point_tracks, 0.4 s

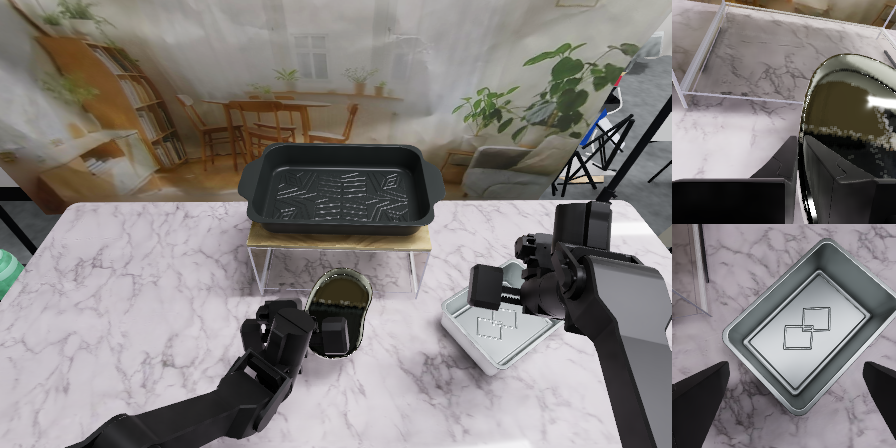R 295 121 582, 12 23 97, 97 16 -16, 84. L -62 177 703, 15 -29 95, 98 -6 -17, 3. Camera 721, -1 -68 -73
0: (554.3, 295.8, 0.467)
1: (486.0, 293.0, 0.591)
2: (554.1, 305.4, 0.574)
10: (287.0, 354.2, 0.589)
11: (309.8, 315.3, 0.701)
12: (298.4, 315.6, 0.705)

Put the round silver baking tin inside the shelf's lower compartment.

0: (554.3, 295.8, 0.467)
1: (485.7, 292.9, 0.591)
2: (554.6, 305.5, 0.574)
10: (297.6, 325.7, 0.646)
11: (313.0, 291.9, 0.758)
12: (303.9, 293.6, 0.761)
